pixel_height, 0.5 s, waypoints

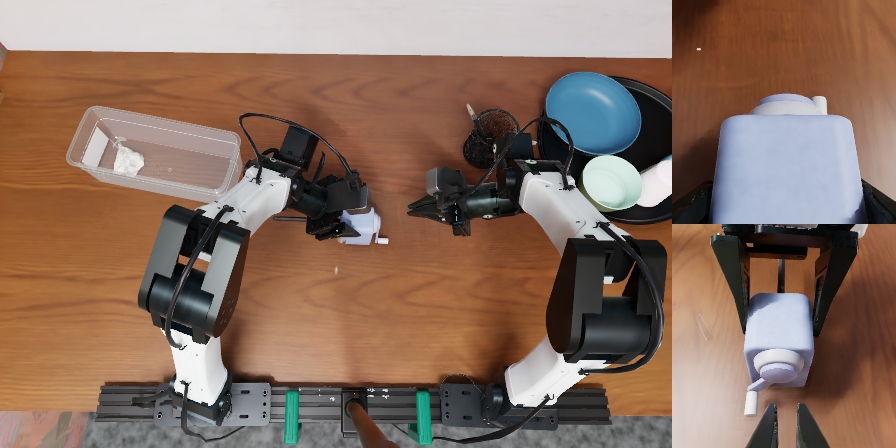R 149 773 296, -88 47 5, 6 1 100, 7. L 42 829 298, 73 67 -9, -7 -6 -100, 57. Camera 895, 1 94 33, 100 -1 0

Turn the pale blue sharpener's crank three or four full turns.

R416210122 L358205119508500495459
